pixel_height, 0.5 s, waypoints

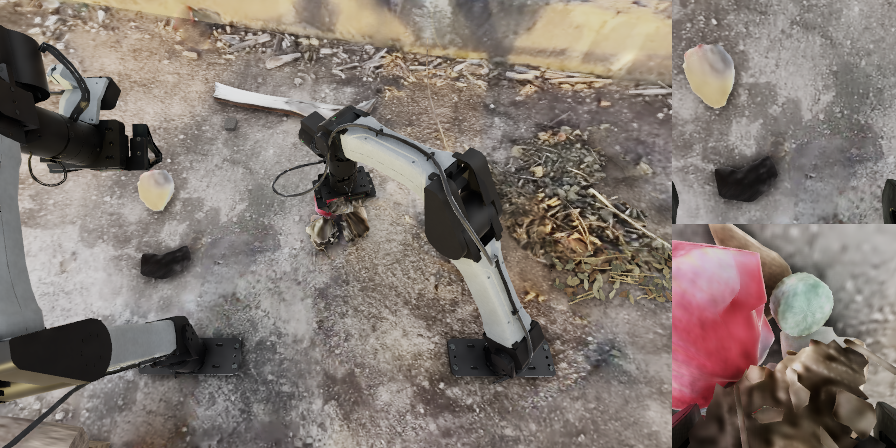R 5 678 402, 2 100 -1, 98 -2 21, 83. L -351 426 345, 2 88 47, 100 -2 0, 98. Camera 733, -2 89 46, 100 2 0

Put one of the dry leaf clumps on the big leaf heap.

R345203058501499501473
